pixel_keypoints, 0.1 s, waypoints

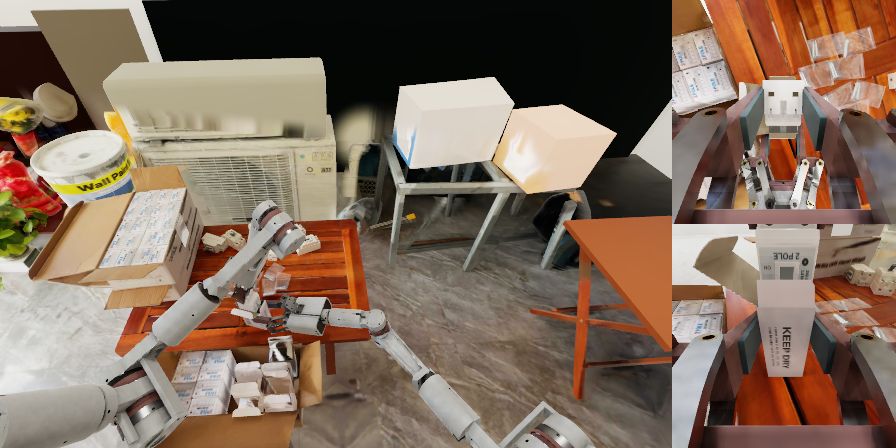R -198 230 841, -90 6 43, 28 -68 68, 38. L -225 170 793, -32 60 73, 28 -68 68, 32. Base. Camera 818, 0 -71 -70

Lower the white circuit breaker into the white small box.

R464635500421643503430617497 L419577528417601521409622530 B500500500
